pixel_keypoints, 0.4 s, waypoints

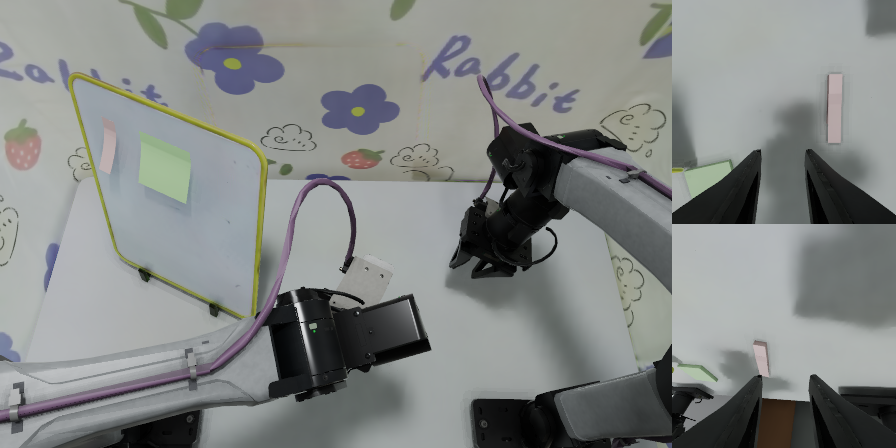R 205 68 634, -31 59 75, 90 44 3, 33. L 18 132 572, 16 4 99, 90 40 -16, 31. Camera 710, -1 -38 -93

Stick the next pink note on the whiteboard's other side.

R677497500613552500645575500 L555712612568701589536677589
